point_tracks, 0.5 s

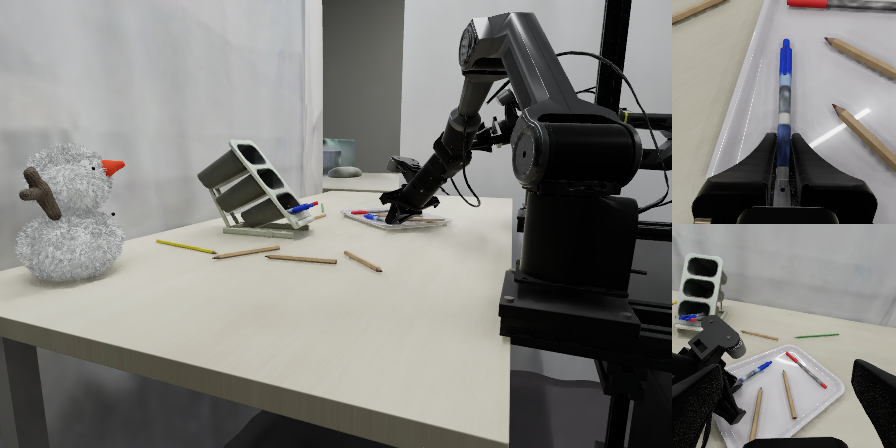R 299 -196 992, -94 16 31, 25 -32 92, 100. L 135 -11 984, -46 61 65, 82 2 57, 11. Camera 181, 0 -98 -18
0: (517.5, 128.9, 0.954)
1: (463.7, 144.5, 0.937)
2: (462.3, 137.6, 1.046)
10: (424.2, 185.0, 0.906)
11: (398.5, 219.6, 0.992)
12: (388.7, 219.3, 0.975)

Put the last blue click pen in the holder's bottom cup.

0: (517.5, 128.9, 0.954)
1: (463.7, 144.4, 0.937)
2: (462.3, 137.5, 1.046)
10: (414.8, 152.0, 0.869)
11: (386.2, 194.4, 0.941)
12: (379.8, 194.6, 0.924)
